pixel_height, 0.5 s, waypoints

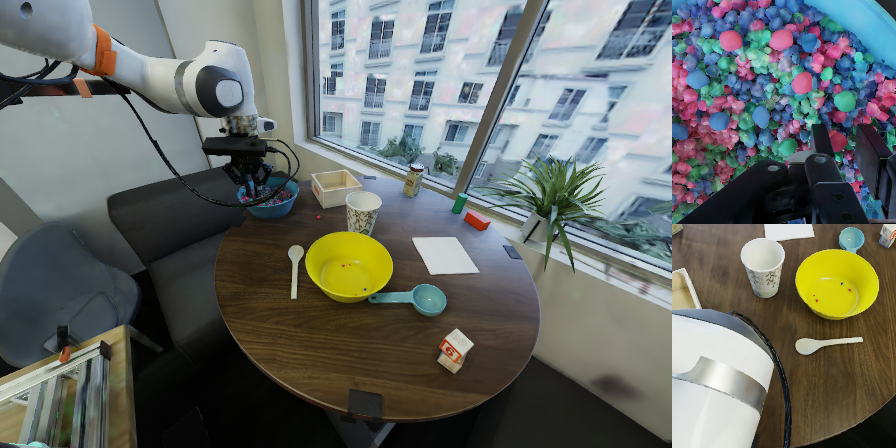R -231 340 584, -1 100 -2, -100 -1 -4, 20. Camera 397, 2 61 79, 100 -4 0

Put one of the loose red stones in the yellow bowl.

R254196050502501499480
